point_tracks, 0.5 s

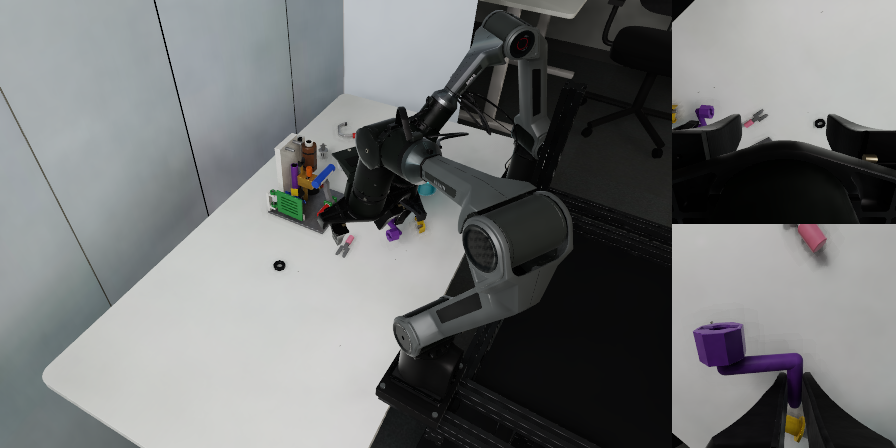R 144 -16 1185, -9 72 69, -42 -65 63, 11. L 39 8 885, -12 55 83, -89 31 -34, 77. Camera 851, 0 -73 -69
0: (406.8, 177.2, 1.103)
1: (400.5, 221.7, 1.175)
2: (393.9, 213.1, 1.195)
10: (370.3, 187.1, 0.786)
11: (333.7, 237.5, 0.869)
12: (381.9, 220.2, 0.902)

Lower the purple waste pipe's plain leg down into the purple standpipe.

0: (402.7, 165.8, 1.113)
1: (377.5, 208.1, 1.173)
2: (372.8, 202.2, 1.183)
10: (370.3, 187.1, 0.786)
11: (333.8, 237.5, 0.869)
12: (382.0, 220.2, 0.902)
